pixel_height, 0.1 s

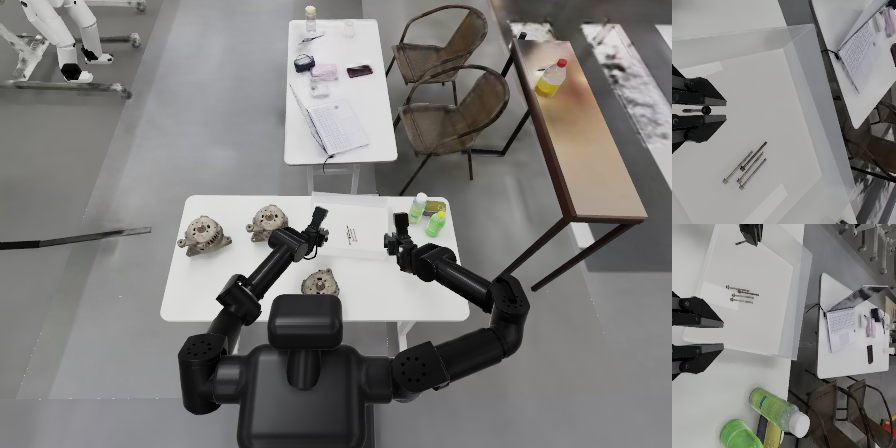R 232 1217 633, -11 71 70, 99 0 16, 18. L -17 1353 723, 31 74 59, 89 0 -46, 10. Camera 1430, 2 87 49, 100 -3 0

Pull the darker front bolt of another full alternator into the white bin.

R391237213500500500501 L324232079500500500514
